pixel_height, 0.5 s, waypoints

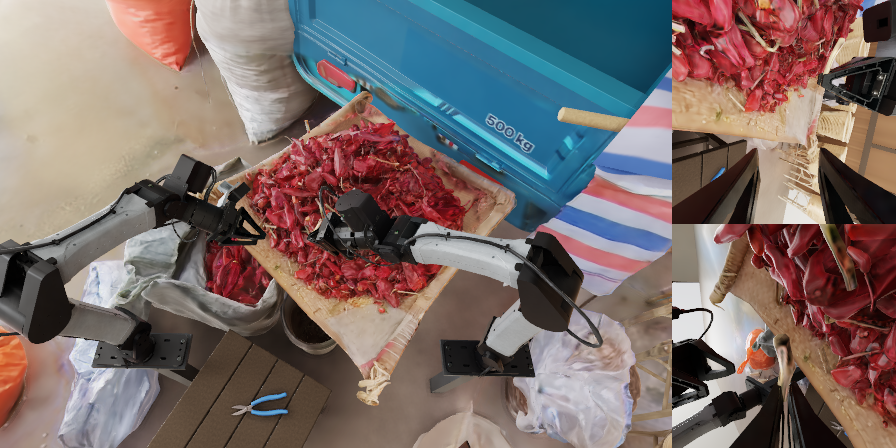R -30 785 415, -72 63 30, 62 77 -14, 7. L -158 771 407, 83 55 -12, 54 -83 -13, 44. Camera 1428, 2 87 50, 100 -3 0

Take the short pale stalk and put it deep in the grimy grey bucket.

R299255640497490517497 L263237667492500495500
